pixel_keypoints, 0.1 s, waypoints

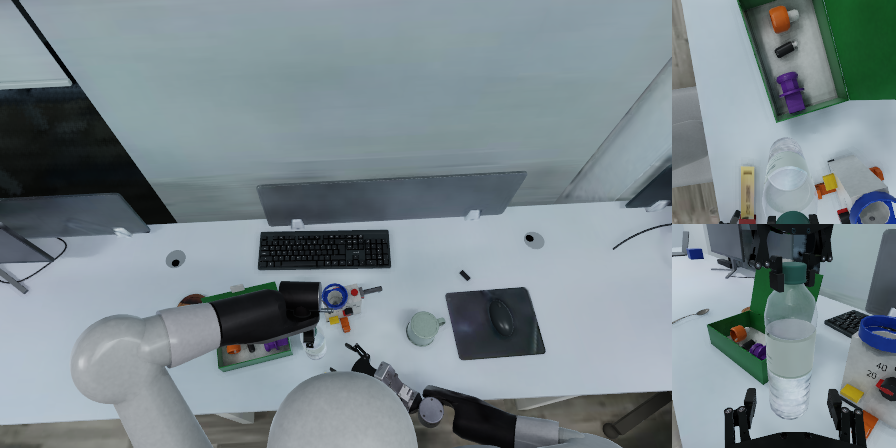R 18 363 1095, -83 -39 40, 54 -73 41, 68. L -63 272 1039, 2 50 87, 4 -87 50, 31. Camera 1252, -2 -50 -87

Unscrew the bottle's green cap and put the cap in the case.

R545738499497725499516678501 L472640503476655495476667510
